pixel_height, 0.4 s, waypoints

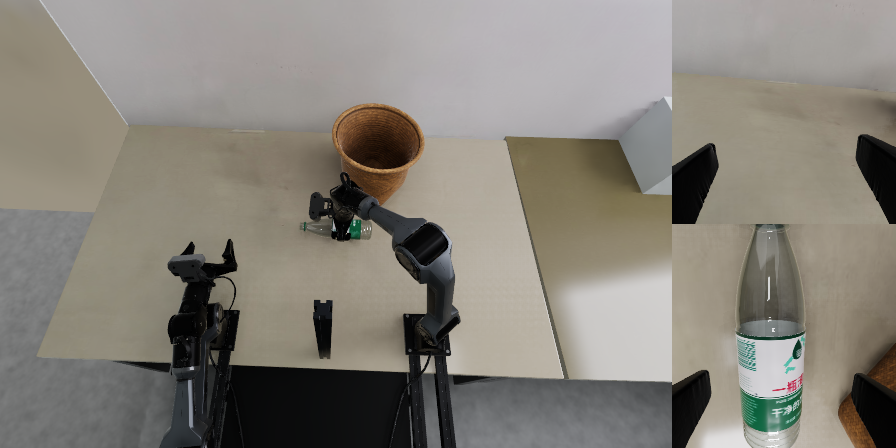R 36 955 515, -1 98 21, 8 -21 98, 100. L -314 858 383, 0 20 98, 99 -15 3, 100. Camera 1050, 2 89 47, 100 -2 0

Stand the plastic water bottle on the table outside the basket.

R338228036487499488485
